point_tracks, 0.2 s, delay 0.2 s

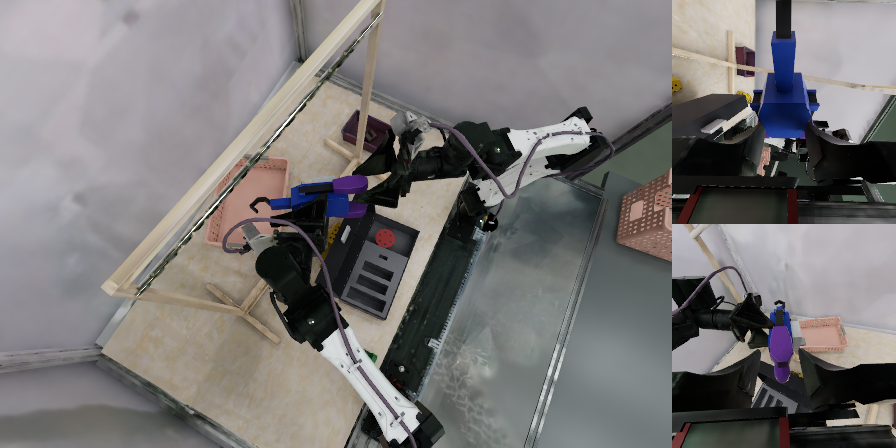R 49 -79 664, -100 9 -1, -9 -83 55, 63. L -32 -29 688, 5 -84 54, -2 -54 -84, 62. Camera 1007, 0 -31 -95
0: (420.9, 178.3, 0.665)
1: (363.5, 200.4, 0.641)
2: (358.3, 168.5, 0.687)
10: (315.7, 262.5, 0.623)
11: (319.4, 197.7, 0.653)
12: (321.8, 220.8, 0.722)

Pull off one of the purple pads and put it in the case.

0: (416.8, 178.0, 0.667)
1: (359.8, 200.5, 0.642)
2: (354.3, 168.8, 0.686)
10: (315.6, 262.5, 0.623)
11: (320.0, 203.8, 0.670)
12: (321.2, 215.6, 0.705)
